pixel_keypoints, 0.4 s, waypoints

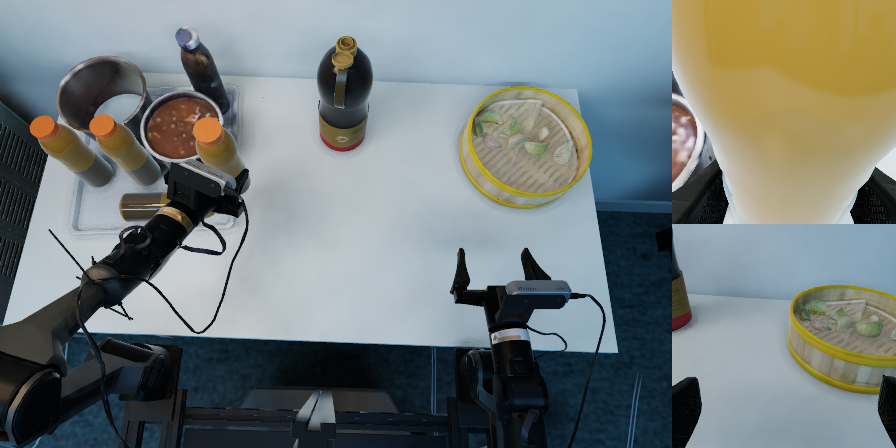R 264 55 751, 2 -84 54, 100 0 -5, 99. L -193 -97 788, 40 -66 64, 90 41 -14, 60. Camera 895, 1 -32 -95

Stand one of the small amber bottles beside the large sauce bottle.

L440438537493405534477386530
